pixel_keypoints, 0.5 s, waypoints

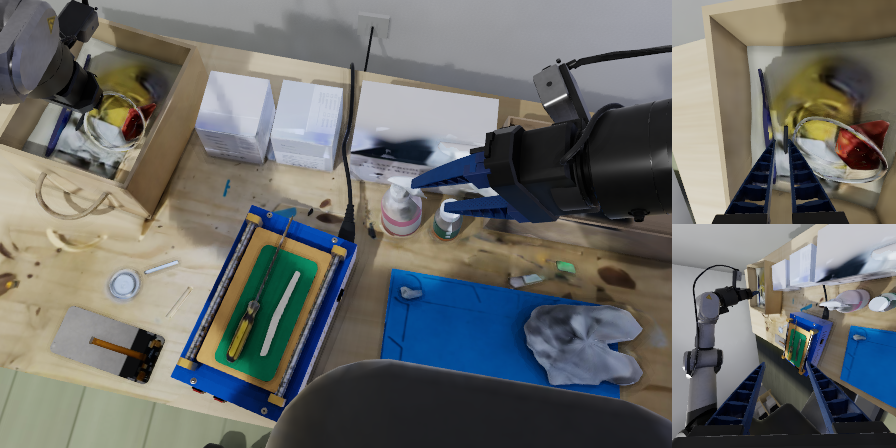R 104 -28 563, -75 8 65, 64 34 69, 59. L -398 -182 860, -14 7 99, 94 31 11, 16. Camera 848, 0 -32 -95

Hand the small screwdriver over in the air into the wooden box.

R724434500581434497623481502 L182217362244283385193256379
